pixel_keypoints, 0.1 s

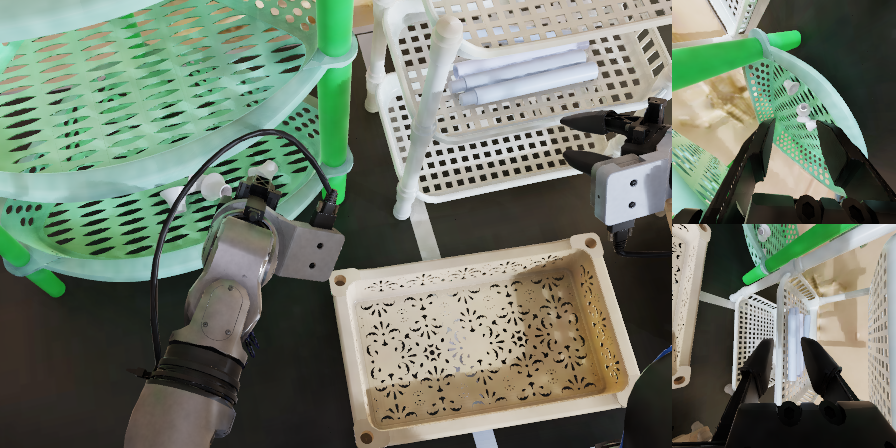R 222 -81 696, -70 -28 66, -14 -85 -51, 30. L -85 -19 747, -4 -28 96, -36 90 25, 43. Camera 848, 1 -39 -92

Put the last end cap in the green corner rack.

R859416500733411501734333498 L410525495410515497431424494
